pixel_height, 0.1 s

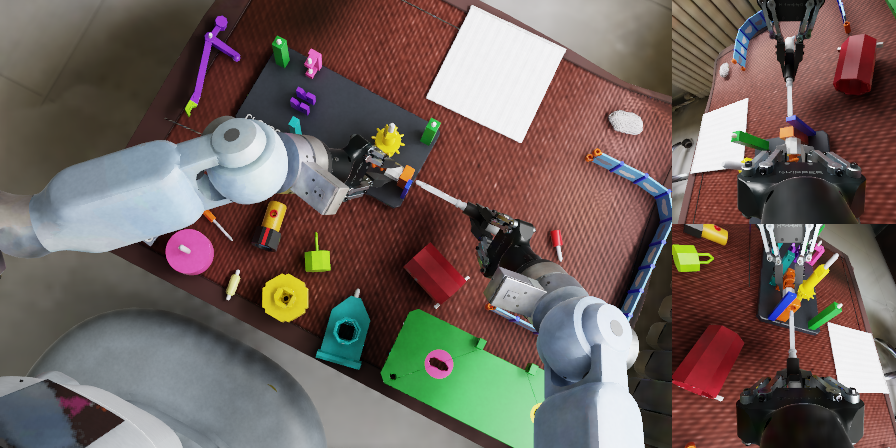R 206 1062 178, -25 75 62, 42 -49 76, 18. L 84 1060 240, 64 76 13, -43 49 -75, 21. Camera 1118, 0 99 15, 100 0 0

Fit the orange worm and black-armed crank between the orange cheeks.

R477213056500500500482 L394169060500500499479
